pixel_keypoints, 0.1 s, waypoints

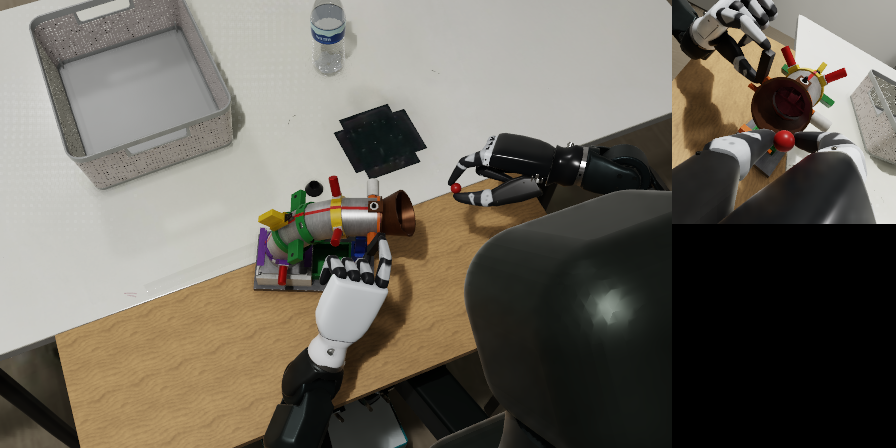R 168 -49 1032, -89 40 21, -41 -91 -2, 12, tips -22 58 215, -15 88 209, -21 60 145, -42 70 137, -64 81 133. L 55 33 1022, 41 -78 47, 29 -38 -88, 53, tips 22 78 187, 16 151 183, 26 99 132, 45 106 120, 66 117 112. Camera 1107, 0 -48 -88

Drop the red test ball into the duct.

R684401497610466497604448497t500499500i500500500 L504641504540531523535540481t500500500
